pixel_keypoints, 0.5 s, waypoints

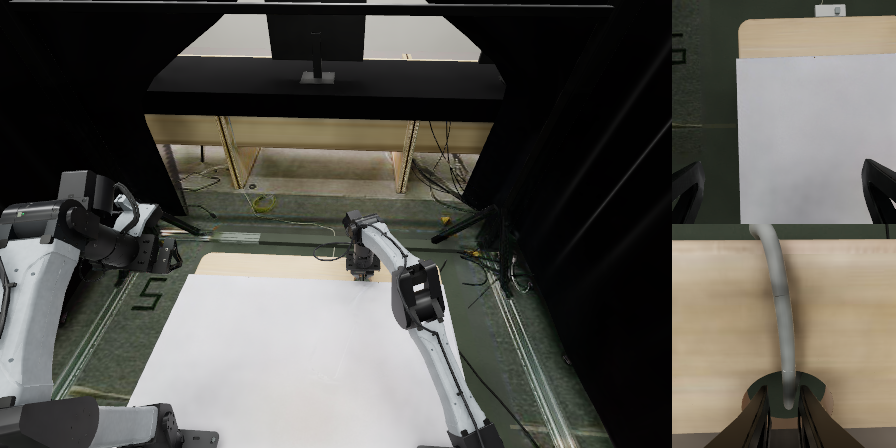R 83 166 1002, 2 66 75, 100 2 -4, 20. L -374 76 638, 6 31 95, 100 3 -7, 98. Camera 815, 0 -70 -71

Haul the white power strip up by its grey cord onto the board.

R529544499521579495531579496
